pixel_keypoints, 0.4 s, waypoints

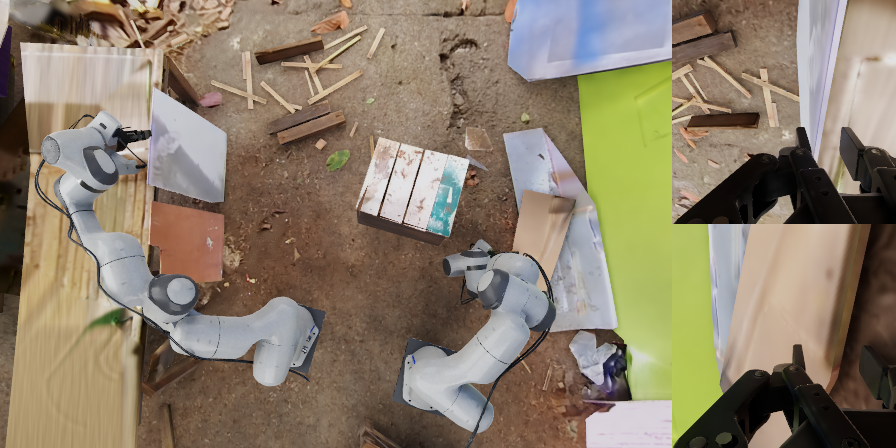R 734 129 1721, 91 -11 40, -37 20 91, 45. L -620 -291 1334, 25 -32 91, -96 1 27, 28. Camera 1794, -6 -9 -99

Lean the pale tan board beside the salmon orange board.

R655551498685545493671548500 L282373500304367499315365501
